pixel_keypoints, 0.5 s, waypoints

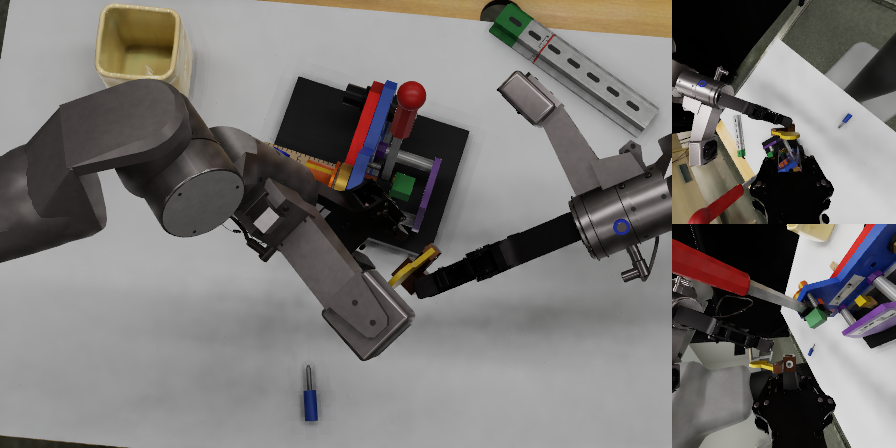R 85 54 925, -88 39 28, 31 0 95, 22. L 36 18 896, 52 26 82, -68 70 21, 33. Camera 1087, 0 -20 -98

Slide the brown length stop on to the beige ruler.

R721512499593592511597590488 L487503538537586534581519533
